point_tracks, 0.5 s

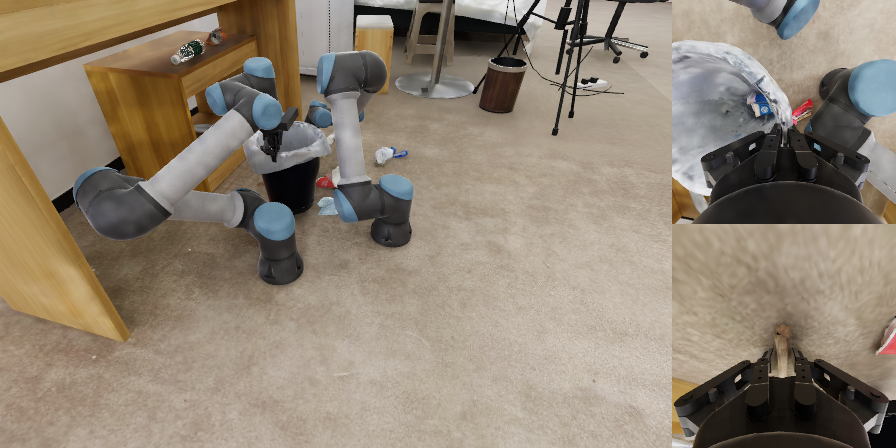R -182 -274 1708, -37 88 29, 66 47 -58, 28. L -194 -218 1176, 4 69 72, -27 70 -66, 7. Camera 885, 0 -78 -63
0: (306.0, 141.2, 1.673)
1: (294.0, 163.5, 1.722)
2: (300.1, 167.4, 1.694)
10: (269.4, 123.2, 1.089)
11: (274.1, 158.7, 1.167)
12: (277.2, 153.9, 1.185)

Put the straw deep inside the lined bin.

0: (305.8, 140.4, 1.670)
1: (294.6, 163.4, 1.715)
2: (299.0, 166.1, 1.696)
10: (269.4, 123.2, 1.089)
11: (274.5, 158.1, 1.169)
12: (276.8, 154.5, 1.182)
